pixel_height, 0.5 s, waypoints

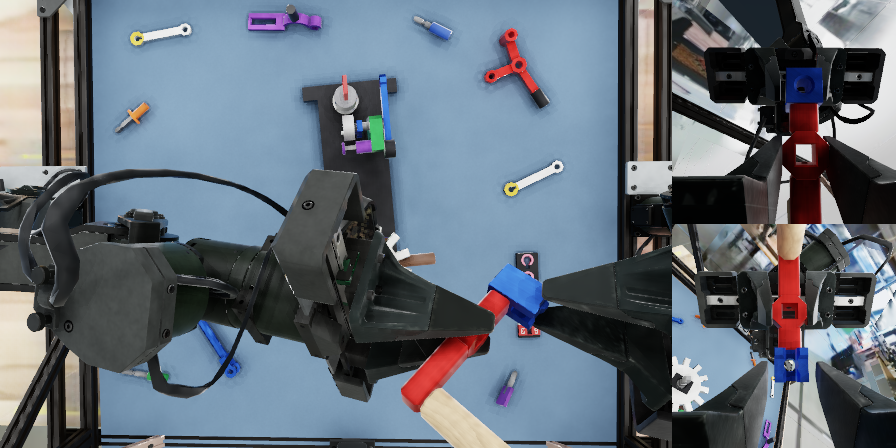R 122 249 -52, -95 29 11, -15 -75 65, 28. L 68 247 -68, 95 -29 -12, -15 -74 66, 24. Camera 697, -3 100 -2, 100 3 0

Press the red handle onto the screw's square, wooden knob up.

R545304446500499500501 L468332450500500500476
